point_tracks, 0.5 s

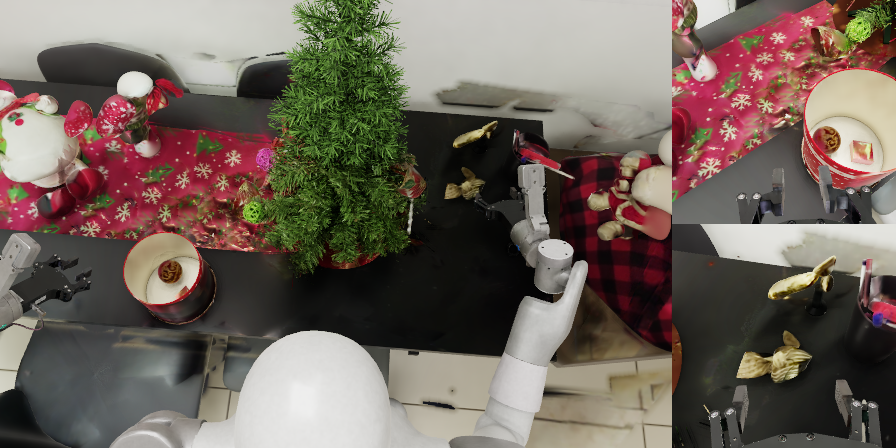R 346 -58 1256, -17 -54 83, 98 -17 9, 71. L -479 83 1083, 44 -36 82, 81 55 -19, 29. Camera 1299, 2 -37 -93
0: (520.8, 227.0, 1.157)
1: (476.6, 200.2, 1.252)
2: (517.0, 193.4, 1.260)
10: (19.7, 299.0, 0.984)
11: (86.7, 276.2, 1.078)
12: (67.7, 261.3, 1.087)

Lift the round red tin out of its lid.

10: (39.9, 291.1, 1.001)
11: (104.8, 270.8, 1.095)
12: (86.8, 255.9, 1.105)
